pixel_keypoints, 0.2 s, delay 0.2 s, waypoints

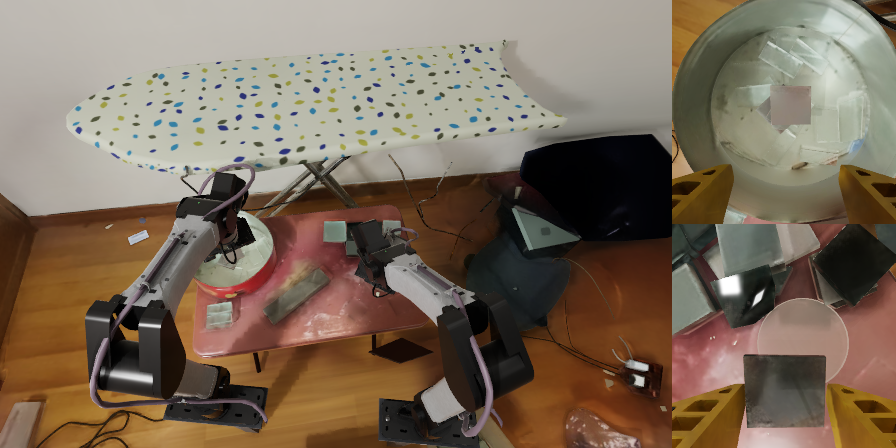R 108 126 894, 10 19 98, 89 42 -17, 48. L -259 46 835, -24 24 94, 86 -40 32, 63. Camera 868, 2 -57 -82

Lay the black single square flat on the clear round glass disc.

R546563531534564525556579525 L388513500407519498376539501
